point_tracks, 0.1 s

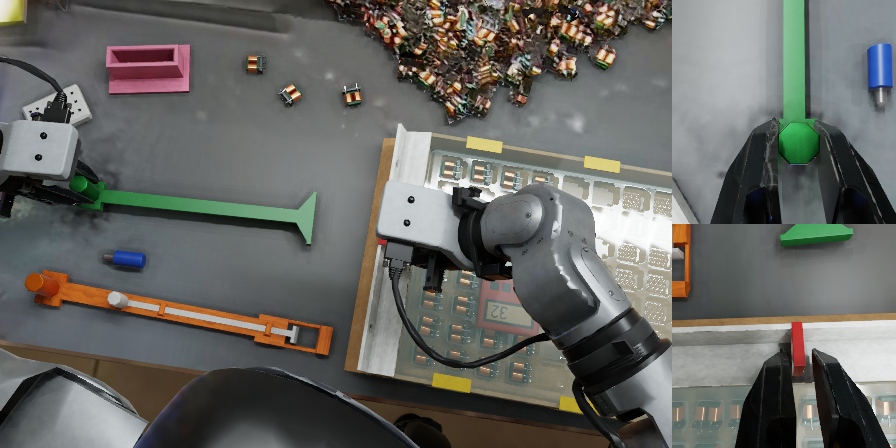R 65 20 681, -54 10 83, 19 -95 24, 13. L -253 -35 712, 57 26 78, -11 96 -25, 18. Camera 724, 0 -23 -97
0: (493.2, 233.5, 0.581)
1: (400.1, 261.1, 0.677)
2: (405.8, 228.5, 0.685)
10: (-30.1, 147.6, 0.619)
11: (82.1, 206.9, 0.707)
12: (89.4, 171.2, 0.717)

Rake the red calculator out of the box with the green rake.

0: (469.4, 227.5, 0.570)
1: (398.9, 263.1, 0.676)
2: (404.6, 230.7, 0.684)
10: (-33.9, 145.8, 0.617)
11: (80.8, 195.9, 0.708)
12: (84.6, 177.1, 0.713)
